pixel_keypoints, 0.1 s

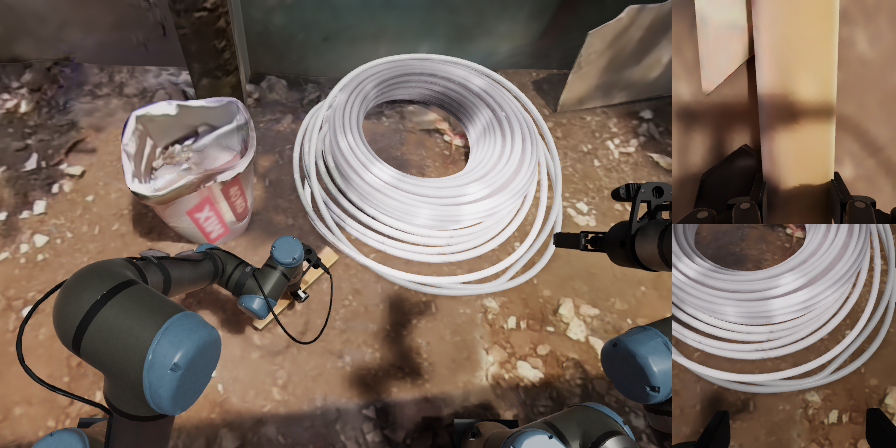R 458 31 753, -5 -1 100, 100 4 5, 88. L -137 202 1187, -6 45 89, 73 63 -27, 42. Camera 1223, 7 -46 -89

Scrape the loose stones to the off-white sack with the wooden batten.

L448574503453598507448592498
